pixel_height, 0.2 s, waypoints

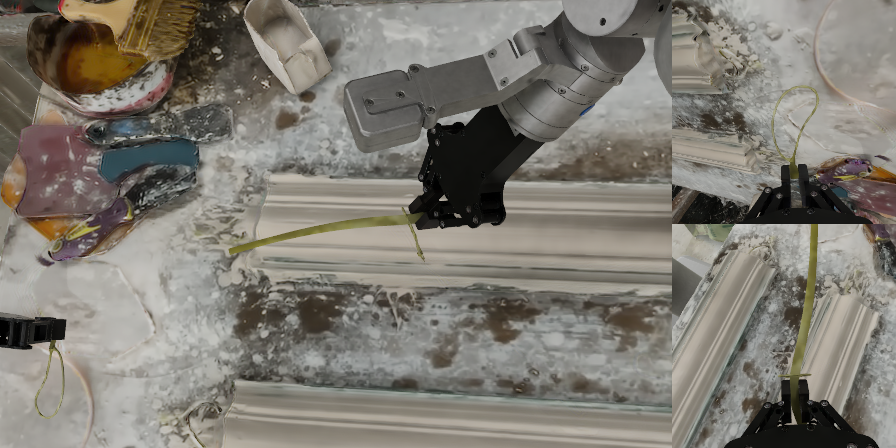R -66 696 263, -60 77 -23, -35 0 94, 7. L -416 747 195, 40 90 19, -91 35 24, 8. Camera 866, -19 92 34, 98 20 0

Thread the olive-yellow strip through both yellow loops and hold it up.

R429211169500500500495 L050326124496484490496
